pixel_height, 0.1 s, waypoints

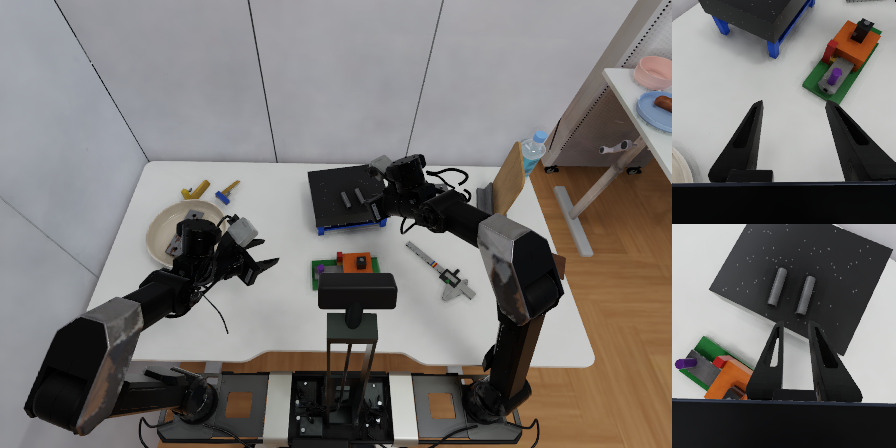R 94 697 535, -45 67 60, 81 2 59, 24. L -145 712 401, 64 53 56, 65 2 -76, 58. Camera 853, 1 83 56, 100 -1 0

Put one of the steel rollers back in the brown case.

R364193141497524497499 L251250150502487497501
